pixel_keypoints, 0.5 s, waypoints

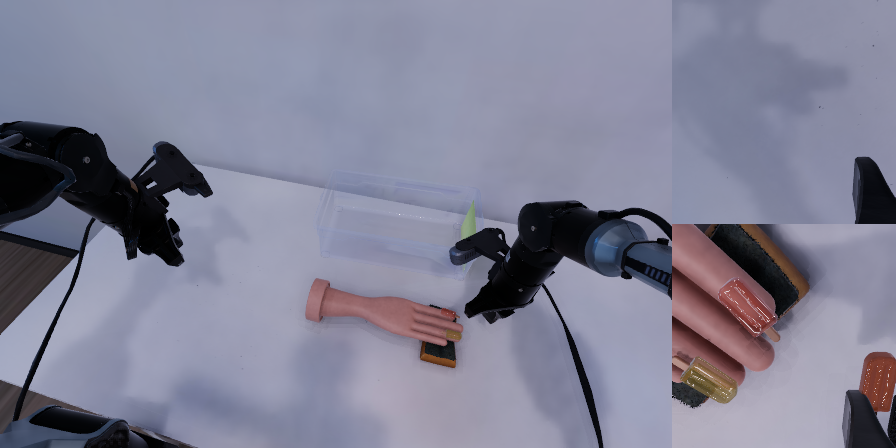R 263 148 591, 0 68 74, 89 -33 31, 13. L -248 22 527, 4 39 92, 71 64 -30, 20. Camera 603, 0 -67 -74

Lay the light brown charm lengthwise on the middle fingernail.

R674573475644643476651626484 L286469500341533501328510499
